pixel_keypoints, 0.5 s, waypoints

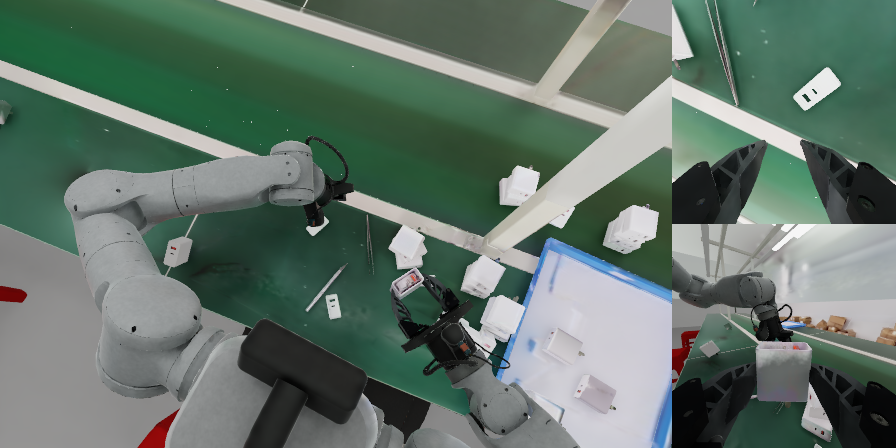R 137 120 846, -54 -78 32, 84 -52 16, 55. L -14 -63 1026, 25 9 96, -97 5 24, 39. Camera 1014, 0 -30 -95

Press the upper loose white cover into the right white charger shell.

R611677500565602504579588496 L479459494474472494496494495
